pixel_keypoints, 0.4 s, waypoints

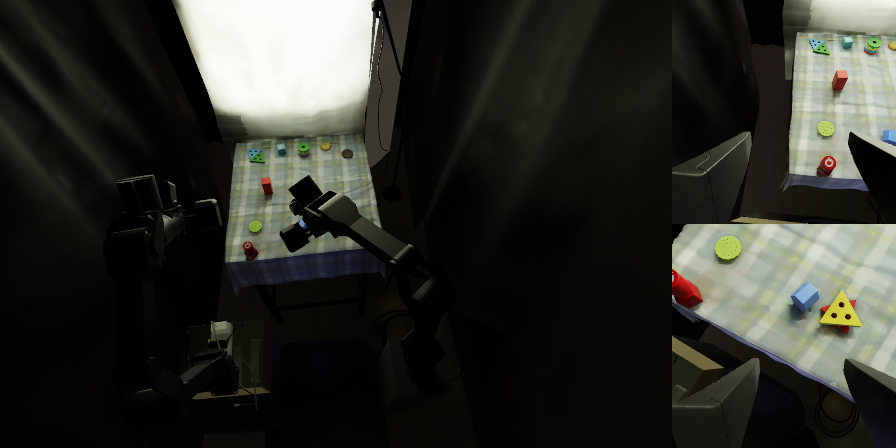R -66 11 917, -26 13 96, 83 -48 29, 56. L -344 -25 759, -11 -26 96, 99 -15 8, 65. Camera 933, -3 -54 -84

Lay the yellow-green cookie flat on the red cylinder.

R523496484500511491522495485 L365491658398479639362486640
